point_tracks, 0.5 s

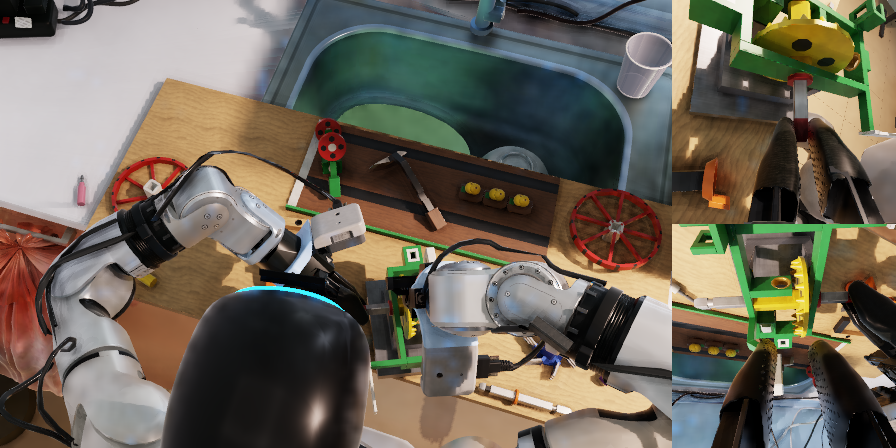R 92 73 756, -7 9 99, -100 5 -8, 23. L 23 94 821, 72 57 39, 9 48 -87, 9. Camera 860, 0 -47 -88
0: (452.2, 295.9, 0.637)
1: (445.9, 293.5, 0.758)
2: (404.5, 295.8, 0.755)
10: (276.0, 248.2, 0.774)
11: (358.5, 316.3, 0.808)
12: (355.5, 301.2, 0.833)

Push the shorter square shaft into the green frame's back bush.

0: (564.7, 268.9, 0.615)
1: (526.5, 317.9, 0.727)
2: (467.0, 281.2, 0.722)
10: (257.9, 233.4, 0.763)
11: (343.1, 306.4, 0.792)
12: (339.0, 284.0, 0.829)
